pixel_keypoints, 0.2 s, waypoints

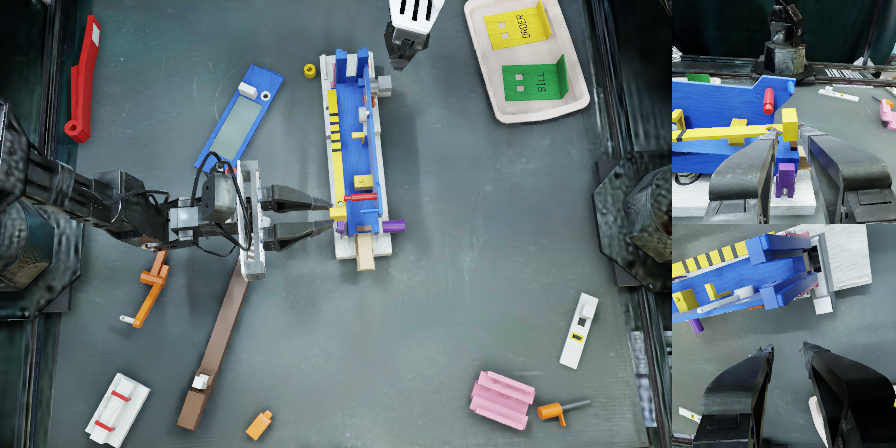R 82 -217 799, -20 52 83, 18 -81 55, 18. L -13 -10 784, 100 -8 1, 8 94 -34, 11. Camera 874, -1 -24 -97

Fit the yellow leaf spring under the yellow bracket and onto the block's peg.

R599139522559267510560236515 L395498507488498513487476507
